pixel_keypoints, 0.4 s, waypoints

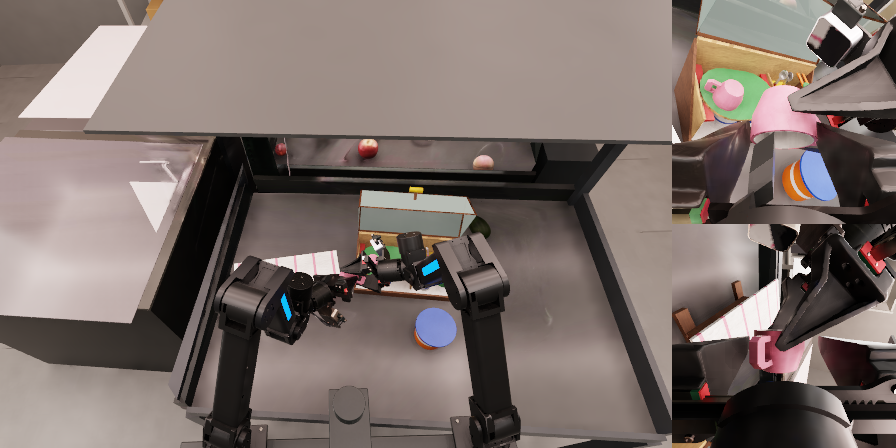R 36 136 1032, -91 15 40, -41 -51 -76, 71. L 31 144 1033, 70 -31 65, 68 0 -73, 50. Camera 1219, -2 -57 -82

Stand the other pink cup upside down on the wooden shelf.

R557571502518584491510571516 L478609500519582506505579496
